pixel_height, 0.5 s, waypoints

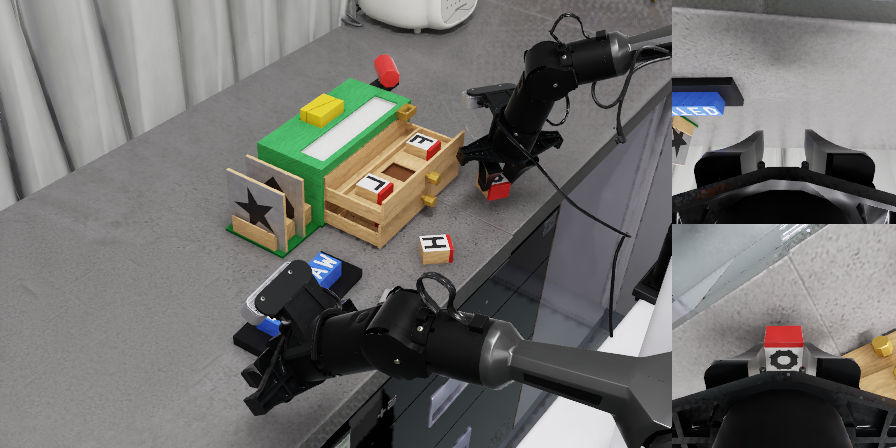R 244 756 1038, -14 96 24, -94 -5 -34, 33. L -75 689 611, -61 67 43, -57 0 -82, 40. Camera 806, 0 63 78, 100 0 0

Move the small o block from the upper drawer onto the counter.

R498184040500499495467 L267362117500500500501
